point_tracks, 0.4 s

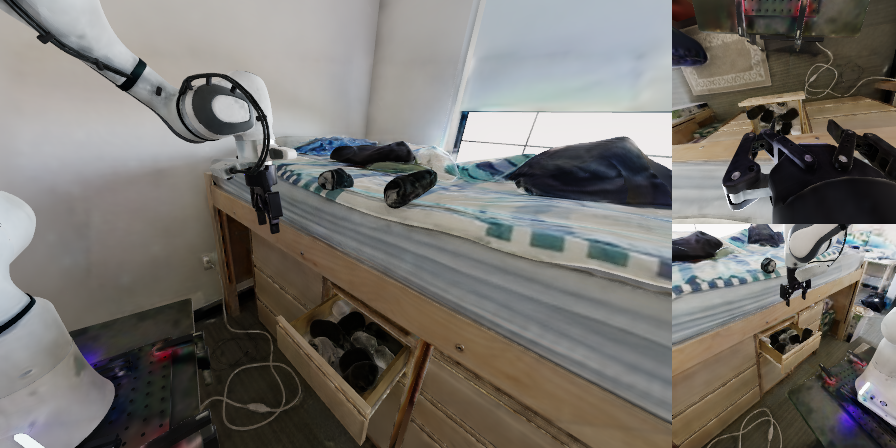R -176 13 590, 4 95 31, -59 -23 78, 88. Camera 120, 6 -92 -39
0: (262.2, 182.8, 0.553)
1: (276.5, 234.4, 0.548)
2: (261.9, 224.3, 0.632)

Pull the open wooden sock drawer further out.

0: (274.4, 205.9, 0.553)
1: (289.4, 257.2, 0.556)
2: (271.2, 242.8, 0.635)
